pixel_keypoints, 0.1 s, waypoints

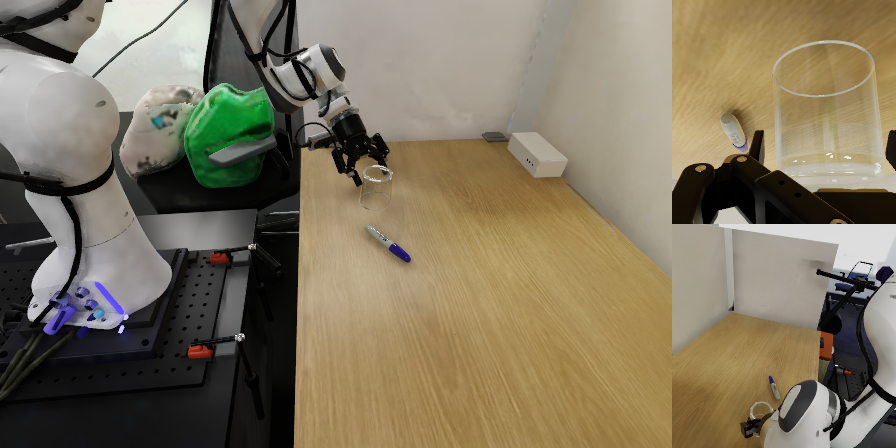R 94 -109 870, 44 90 -1, 80 -39 46, 87. Camera 529, -1 -77 -63

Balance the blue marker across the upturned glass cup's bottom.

R512348496516423494550402498
